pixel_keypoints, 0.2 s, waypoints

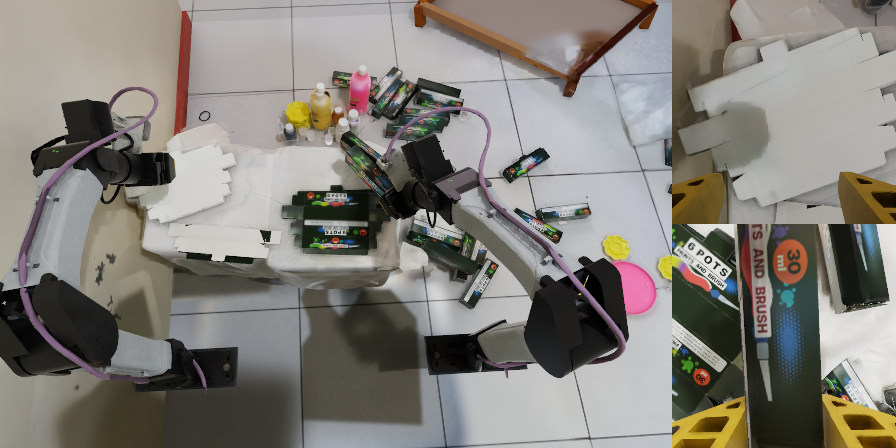R 131 -59 819, -28 -2 96, 78 -59 21, 32. L -387 -113 777, -2 -11 99, 100 -5 2, 59. Camera 846, 0 -31 -95

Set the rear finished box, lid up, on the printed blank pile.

R573475502541483504557466501 L285416500336418500296421500
